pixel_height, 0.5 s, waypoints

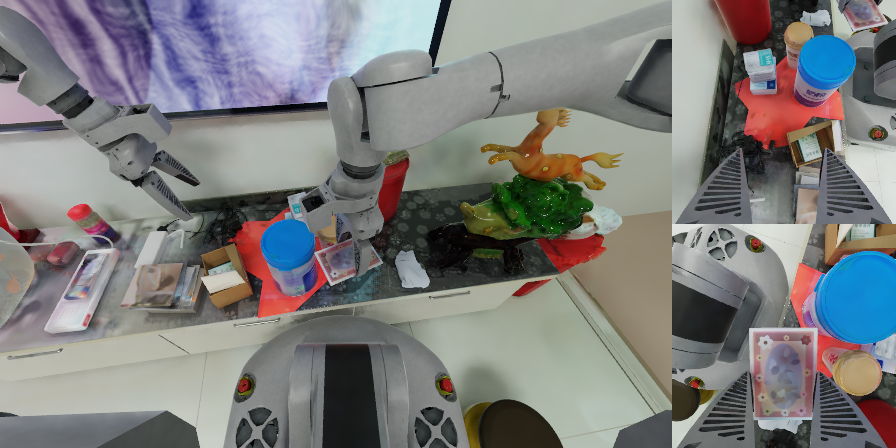R 33 499 319, -1 100 0, -43 0 90, 82. L -336 450 440, 34 94 6, 17 0 -99, 101. Base. Head 0 51. Camera 705, 0 78 63, 100 0 0

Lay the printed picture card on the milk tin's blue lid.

R305233228500522499495 L190198255500500500501 B500500500
